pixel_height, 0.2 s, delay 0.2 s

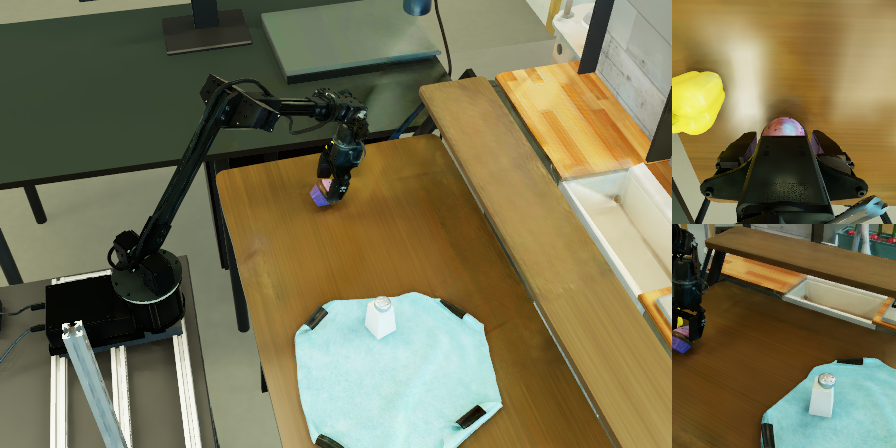R -13 987 1055, -24 97 -7, 29 1 -96, 55. Camera 1030, 0 72 70, 100 0 0

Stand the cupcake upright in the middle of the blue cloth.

R331190030499499501501
